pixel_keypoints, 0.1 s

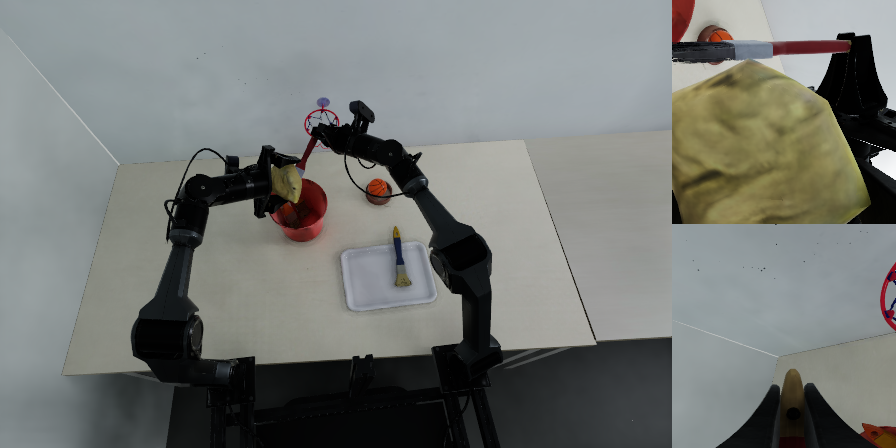R -43 -227 950, -76 -36 54, 52 17 84, 12. L -105 -103 865, 71 -21 67, 21 -85 -49, 85. Camera 1071, -2 -47 -88

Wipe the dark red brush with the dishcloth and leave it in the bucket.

R520382497480361500485366494 L408444500457405504451459496
